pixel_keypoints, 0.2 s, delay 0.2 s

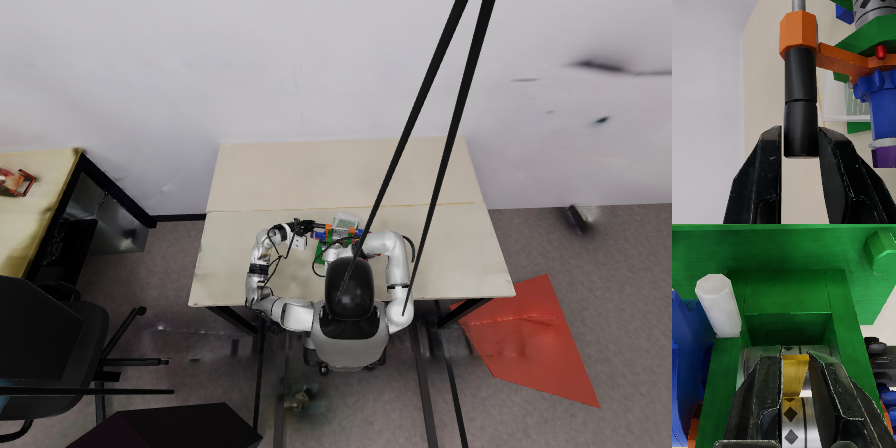R 7 99 1096, 11 3 99, -98 -16 12, 13. L -84 4 1056, 81 -25 53, -7 85 52, 17. Camera 1119, -1 -49 -87

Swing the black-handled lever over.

R498543500504542501499539499 L445520494475510491476503499
